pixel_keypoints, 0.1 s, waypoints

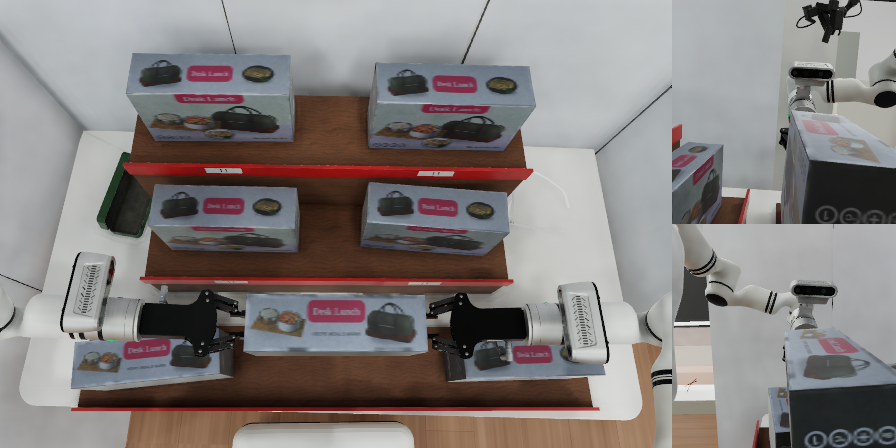R 128 148 679, -98 6 16, 0 -94 35, 23. L -132 144 668, 97 9 20, 0 91 -41, 24. Camera 955, 3 -35 -94

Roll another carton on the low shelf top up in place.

R672642481587670444585617447 L316639479404663446406620445
